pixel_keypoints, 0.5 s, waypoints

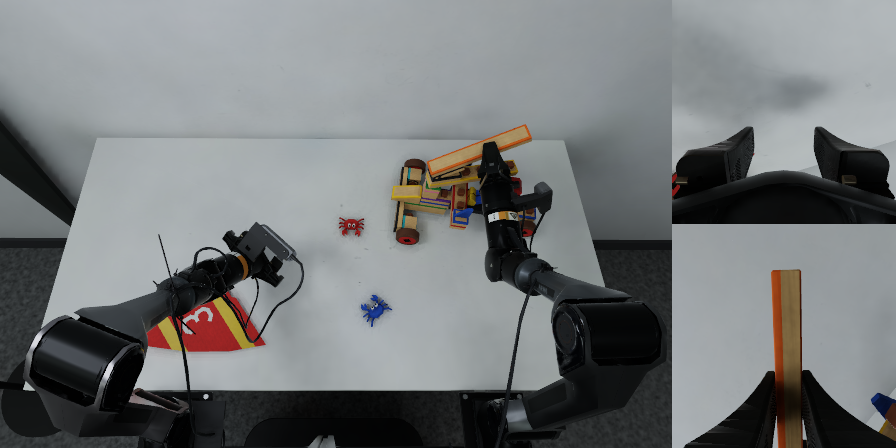R 295 -137 798, 0 -94 35, 41 32 86, 15. L -138 54 890, 33 -18 92, -75 -65 14, 52. Camera 884, 1 -42 -91

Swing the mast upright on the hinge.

R645472454629377457638380432 L404561500424522500446554501
